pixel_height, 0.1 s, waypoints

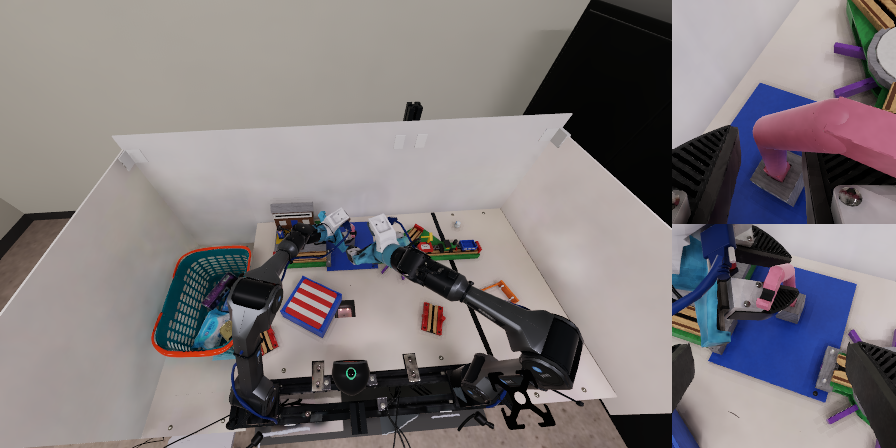R 90 644 431, -30 67 68, 92 0 40, 89. L 40 746 568, 65 54 53, 51 21 -84, 34. Camera 866, -1 79 62, 100 1 0

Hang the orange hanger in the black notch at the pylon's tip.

R368243222500500500501 L344229136501500500501
